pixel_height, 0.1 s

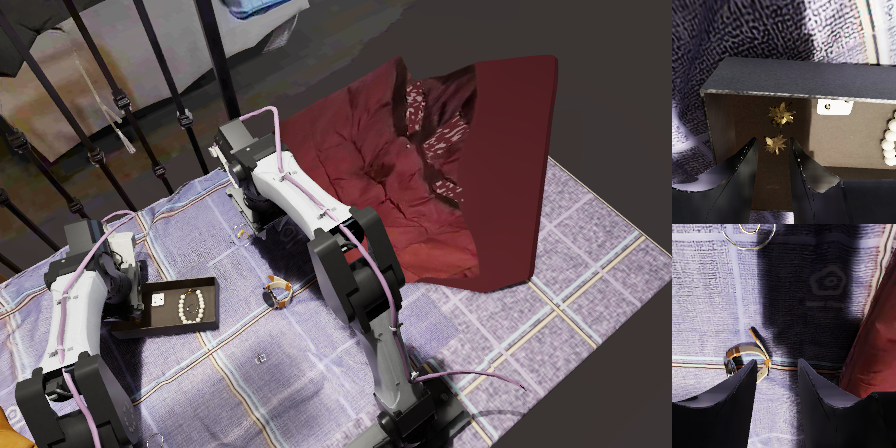R -132 832 491, -16 96 22, 80 0 60, 30. L -400 927 354, -6 96 26, 99 2 17, 23. Camera 958, 0 86 52, 100 0 0

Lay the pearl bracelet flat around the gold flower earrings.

R271234112498499499499 L120291104511501504499
